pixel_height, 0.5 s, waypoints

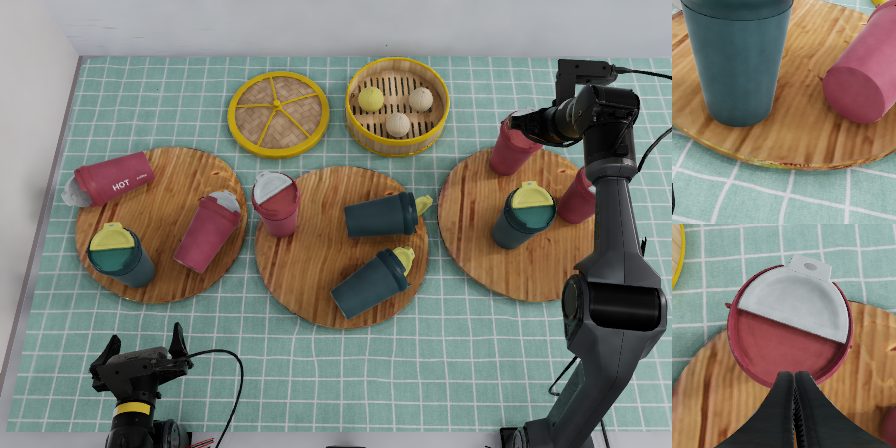R 344 757 502, 3 87 49, 100 0 -7, 0. L -328 865 164, -14 40 91, 98 -7 18, 100. Camera 969, -1 92 39, 100 1 0

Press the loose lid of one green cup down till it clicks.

R543185215487500503500 L147338105500500500500
